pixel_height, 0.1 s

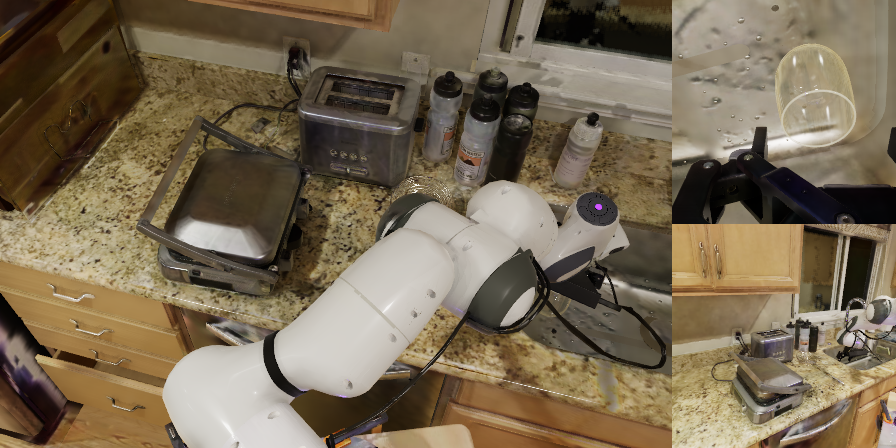R 500 1096 769, 16 95 25, -85 0 52, 88. Camera 1046, 0 77 64, 100 0 0

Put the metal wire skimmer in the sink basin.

R566267000496497503460
